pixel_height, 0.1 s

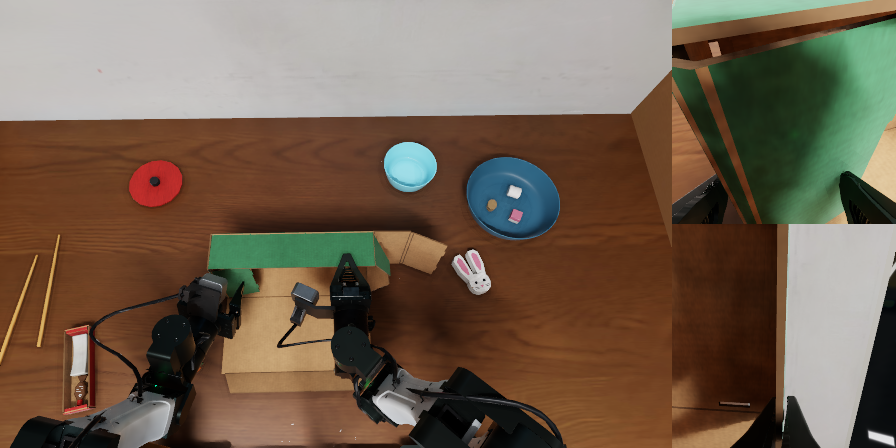R 29 738 258, -2 7 100, -1 -100 7, 3. L -198 812 237, 27 36 89, 95 2 -30, 55. Camera 896, 1 91 41, 100 -1 0

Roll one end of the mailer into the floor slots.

R347261157499498499497 L224278082499469497499
